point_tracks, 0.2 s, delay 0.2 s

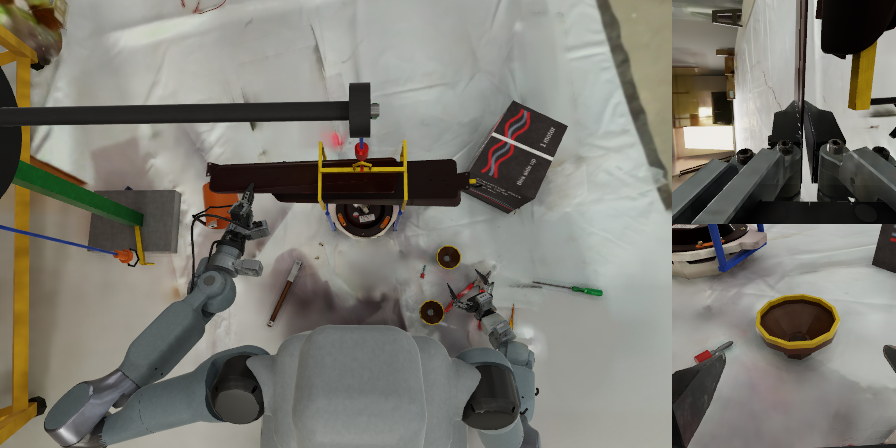R 407 171 1490, -38 -74 55, 90 -45 2, 101. L -219 -98 1198, 21 -86 46, 9 48 87, 4. Camera 1591, -6 -19 -98
0: (481.9, 307.6, 1.424)
1: (444.8, 284.9, 1.489)
2: (477.9, 268.2, 1.492)
10: (238.3, 226.4, 1.143)
11: (253.4, 189.1, 1.208)
12: (251.1, 184.0, 1.187)

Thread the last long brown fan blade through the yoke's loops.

0: (482.0, 307.7, 1.424)
1: (444.8, 284.9, 1.489)
2: (478.0, 268.2, 1.491)
10: (260.5, 225.8, 1.134)
11: (275.1, 188.2, 1.199)
12: (273.5, 183.9, 1.181)
